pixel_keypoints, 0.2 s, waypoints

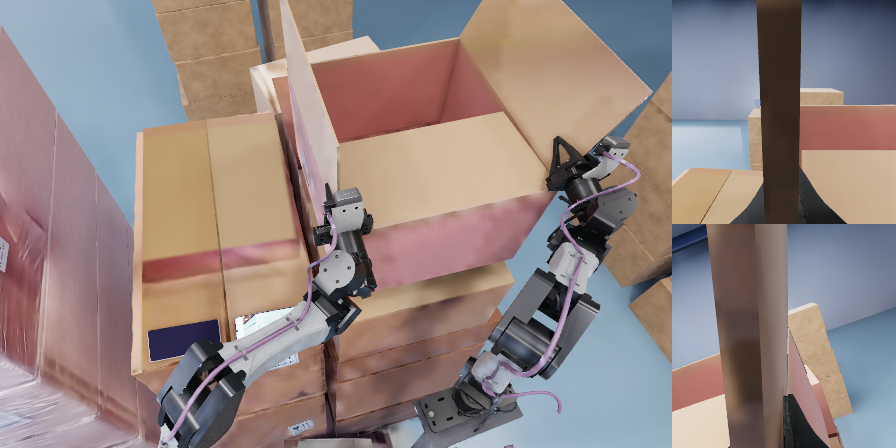R 436 -157 864, -22 -91 37, 90 -4 44, 4. L -9 -61 804, -26 -90 34, 96 -23 13, 4. Camera 1024, 0 -57 -82

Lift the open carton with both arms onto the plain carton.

R752472519735386509741386504 L520556546514467548505468548
